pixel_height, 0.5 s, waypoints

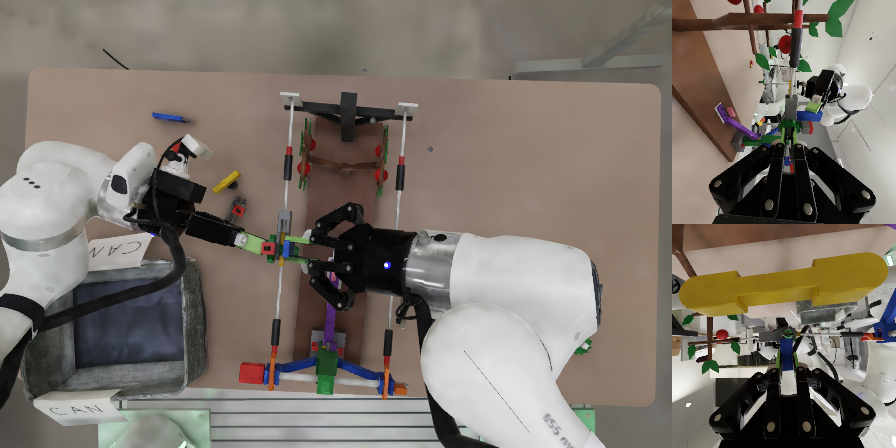R -64 597 -20, -87 49 10, -10 1 -99, 21. L -127 645 -16, 94 -3 -34, -3 -100 0, 10. Camera 852, -2 100 2, 100 2 0

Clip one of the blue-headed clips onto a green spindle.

R297250253500500500513 L256246208500500500490
